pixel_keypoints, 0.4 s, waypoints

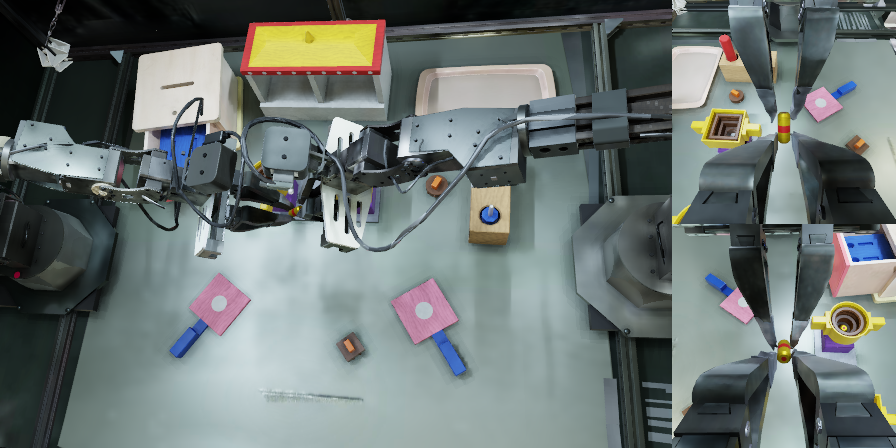R -41 -20 720, -56 24 79, 7 -94 34, 10. L -65 -16 737, 91 20 37, -7 94 -33, 10. Camera 854, -18 -34 -92

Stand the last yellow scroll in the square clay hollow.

R524433500467488502469465498 L359451500448505497453458503
